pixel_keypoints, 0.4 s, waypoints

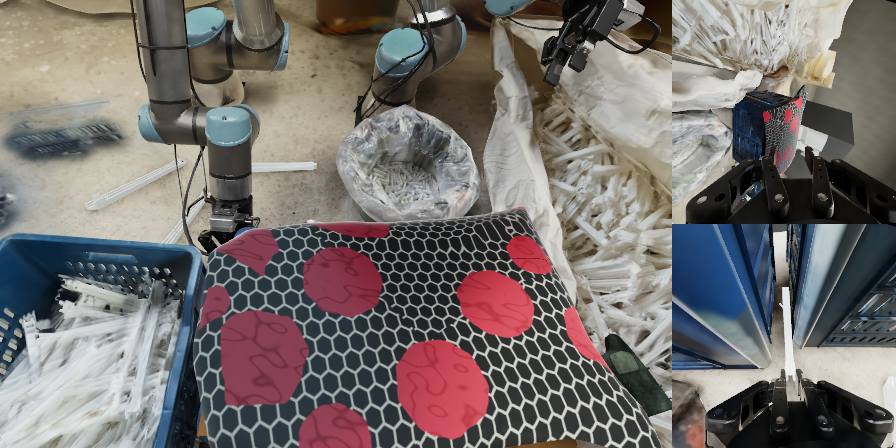R -205 97 883, -8 88 46, -100 -7 -2, 18. L 354 -238 678, -40 90 -18, 22 -10 -97, 49. Camera 842, 6 -54 -84

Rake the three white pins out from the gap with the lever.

R398499512405577511395576511 L748180500742259504712285497
